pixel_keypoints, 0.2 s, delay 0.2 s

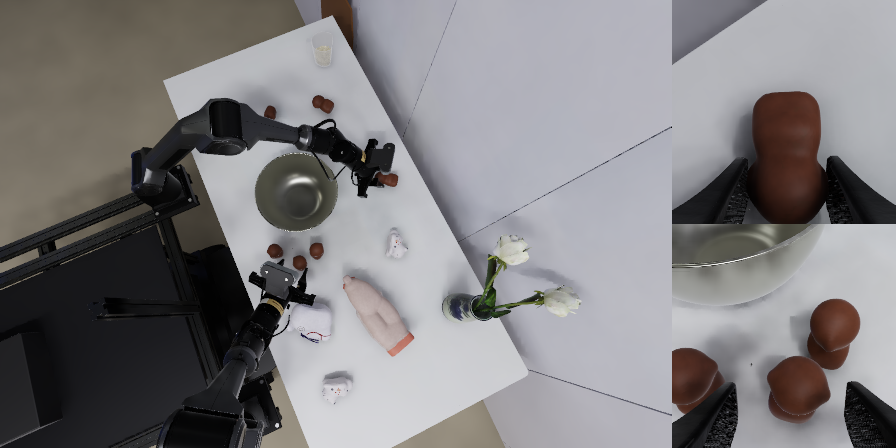R -107 111 873, 27 -54 80, 94 34 -8, 56. L 127 -130 986, 59 24 77, -20 97 -15, 39. Camera 953, 0 -23 -97

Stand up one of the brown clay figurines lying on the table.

R438618500442558500473576500 L523400474546431479547420473
